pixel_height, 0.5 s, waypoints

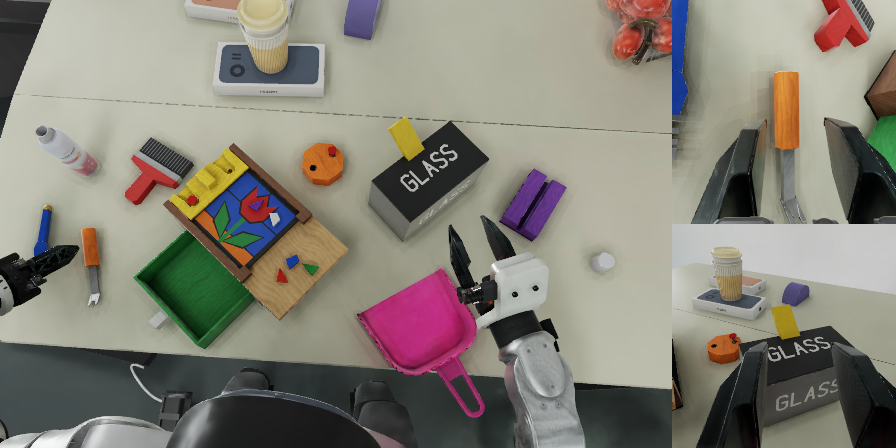R 151 547 196, -31 5 95, 95 -4 31, 33. L -378 678 211, 41 63 66, 81 -58 6, 31. Camera 728, 0 94 35, 100 0 0

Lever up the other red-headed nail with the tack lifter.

R469230181500500500501 L060255042502500491496
